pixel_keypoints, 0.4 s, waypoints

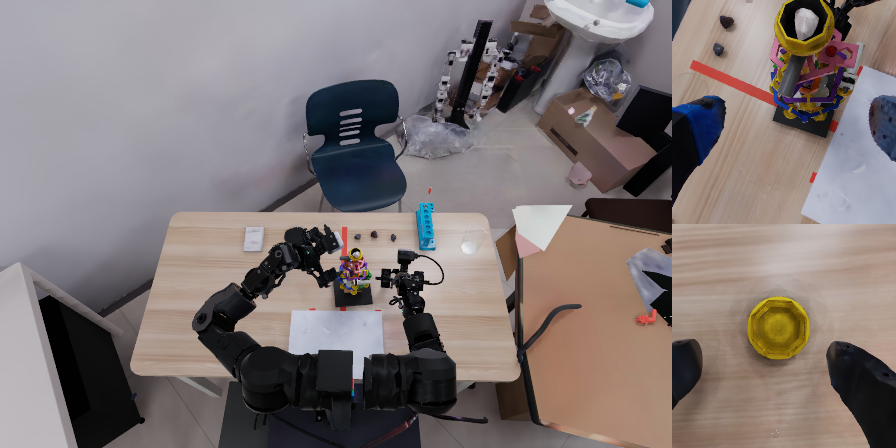R 213 175 1309, 6 0 100, 100 7 -6, 63. L -2 90 1063, 62 5 79, 39 85 -36, 79. Camera 1249, -2 -53 -85

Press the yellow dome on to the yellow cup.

R569583515554576513576577514 L470550500508576499491524501
